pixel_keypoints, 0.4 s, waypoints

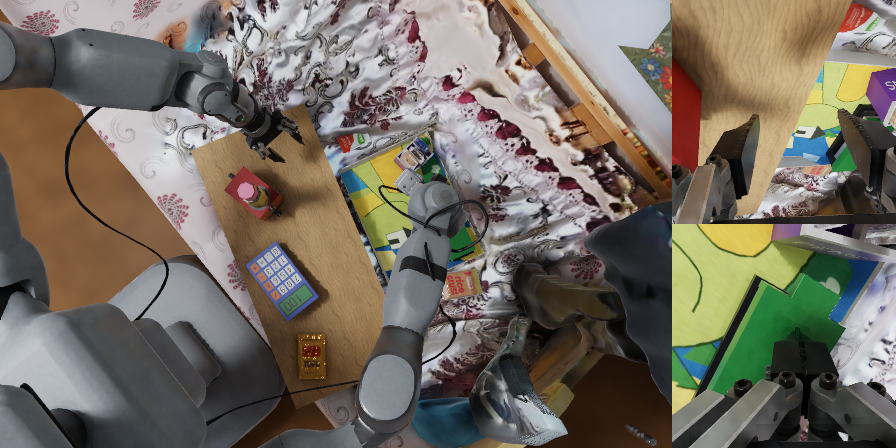R 225 -85 1297, 19 -19 96, 55 -79 -26, 0. L -94 -156 1194, 45 31 84, 74 -65 -16, 50. Camera 1390, -1 -5 -100

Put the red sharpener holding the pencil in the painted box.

R597453476596447478601437478 L425354500469374500444410501
